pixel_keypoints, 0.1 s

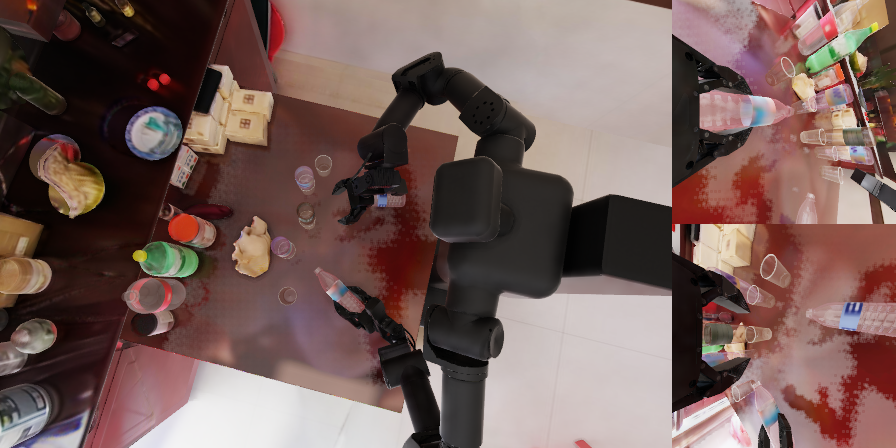R 5 -50 1205, -49 28 83, 19 96 -21, 84. L 22 241 1271, -66 -36 66, 69 -65 33, 58. Camera 1349, 0 -17 -99

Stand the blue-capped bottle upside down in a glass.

R524455501501449503508500501 L528639497507602490498613498
